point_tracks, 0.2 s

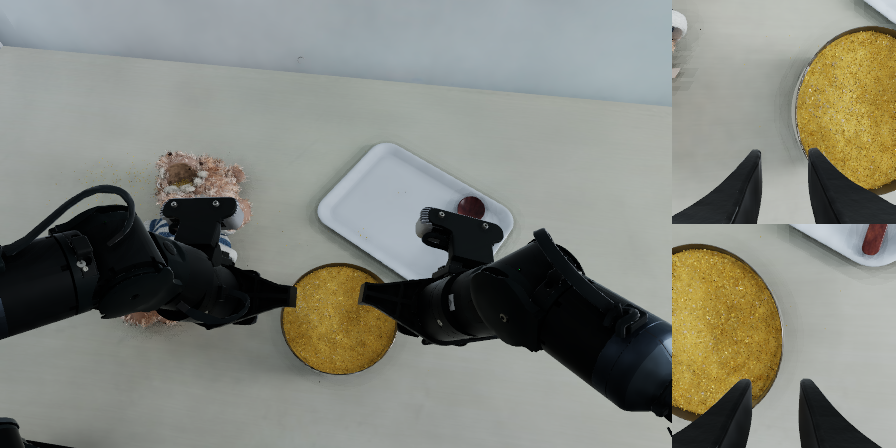R 90 105 560, -19 28 94, 96 25 12, 23. L -101 85 570, 27 22 94, 96 -1 -27, 26. Camera 677, 0 -53 -85
0: (462.8, 304.3, 0.447)
1: (398.7, 313.3, 0.558)
2: (434.9, 321.9, 0.563)
10: (189.9, 288.9, 0.457)
11: (266.1, 299.4, 0.563)
12: (229.0, 298.2, 0.576)

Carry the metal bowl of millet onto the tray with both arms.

0: (462.8, 304.6, 0.447)
1: (398.3, 313.5, 0.557)
2: (435.0, 322.3, 0.563)
10: (192.2, 289.4, 0.458)
11: (267.6, 300.0, 0.565)
12: (230.9, 298.8, 0.577)
